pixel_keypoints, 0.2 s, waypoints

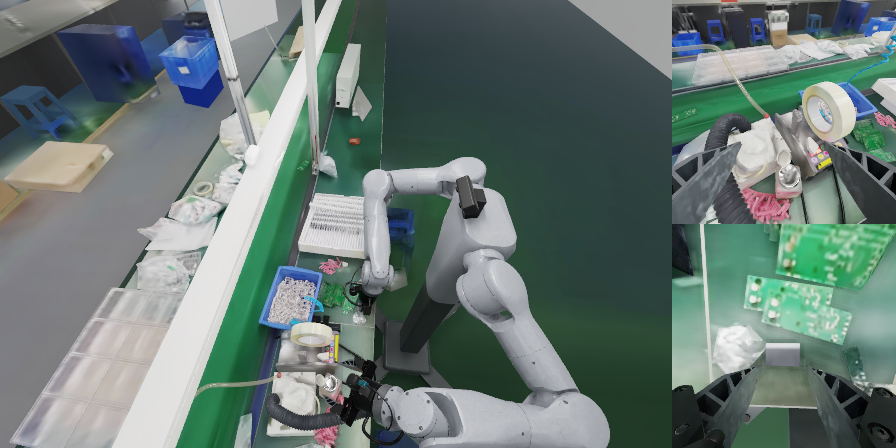R 111 322 1155, -9 62 78, 12 -77 63, 41. L -3 399 744, -70 8 71, 47 -69 55, 78. Camera 1117, 0 -63 -77

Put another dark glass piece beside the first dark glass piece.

R533601496527634493528608500
